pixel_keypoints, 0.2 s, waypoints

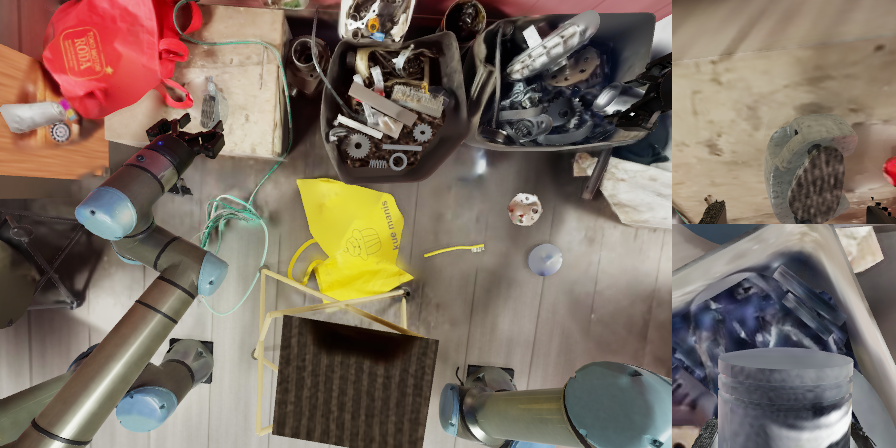R 591 -254 602, 4 -18 98, -34 92 18, 62. L -297 -230 649, 19 -73 66, -97 -25 1, 72. Camera 864, -3 10 -99

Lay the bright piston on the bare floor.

R844294500784305506774334494 L339392500349340500390356500
